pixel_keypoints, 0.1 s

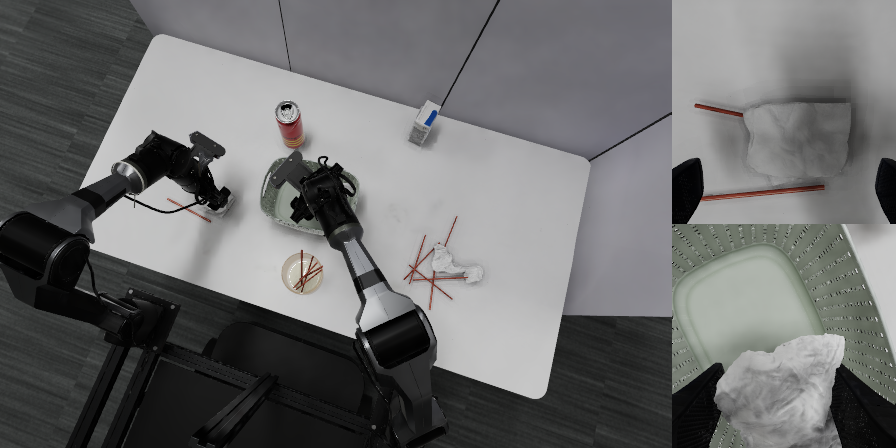R -50 -68 869, -14 -8 99, 64 -76 3, 57. L -301 -80 917, 0 20 98, 82 56 -11, 99. Camera 945, 0 -22 -98

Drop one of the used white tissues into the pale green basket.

R481455504469465504480445503 L352423500392473497350429501
